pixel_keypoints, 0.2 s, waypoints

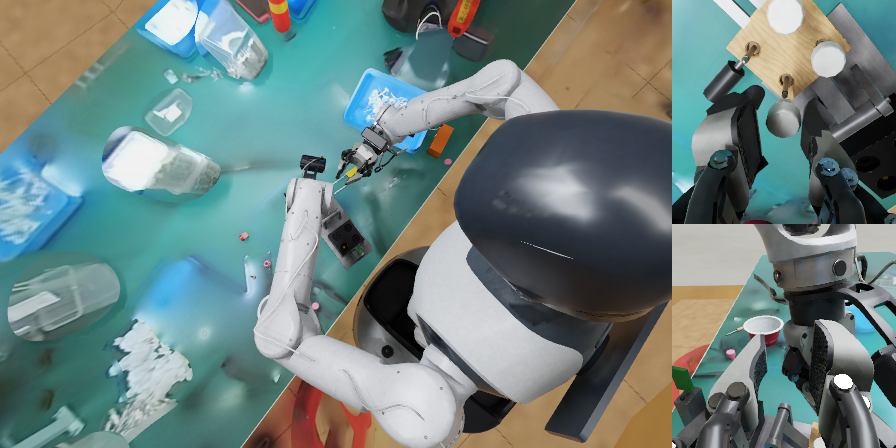R 18 -122 982, -62 70 -36, -78 -62 12, 28. L -67 -67 1105, -4 -1 100, 99 16 4, 22. Camera 1179, 1 -20 -98

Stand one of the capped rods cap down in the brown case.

R533390500513439500501425499 L476464499482468499472465499
